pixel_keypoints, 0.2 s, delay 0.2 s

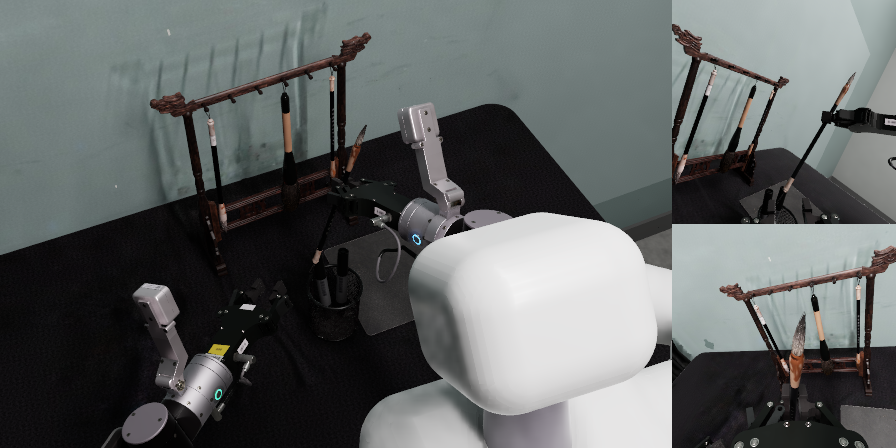R 9 -53 1164, -65 -34 68, 76 -26 59, 7. L -94 92 1170, 44 -66 60, 83 5 -55, 30. Camera 1179, -1 -64 -76

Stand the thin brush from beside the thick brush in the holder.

R570518495503476499514467494 L385729520450644521419629519
